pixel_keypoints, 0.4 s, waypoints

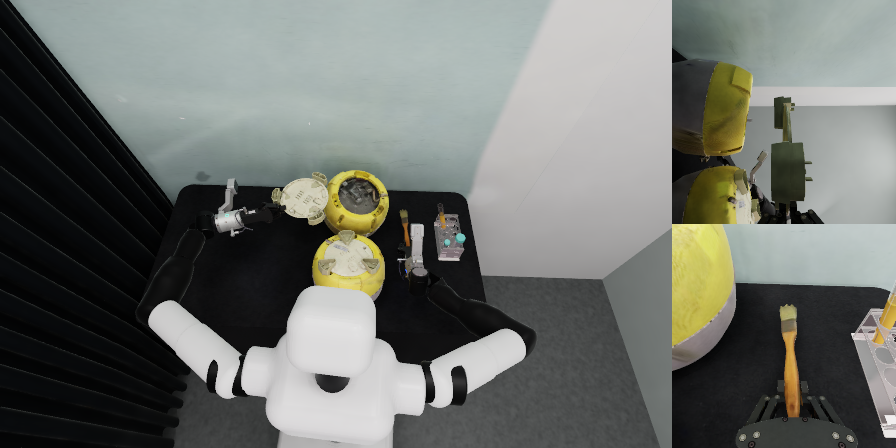R 266 67 1478, 3 -45 89, 100 -1 -4, 18. L -165 -50 1283, 97 -22 8, -5 -53 -85, 4. Camera 1346, 0 -53 -85

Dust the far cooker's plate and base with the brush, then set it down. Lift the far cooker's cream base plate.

R574559527567535526572535527 L412489500449475503450479497
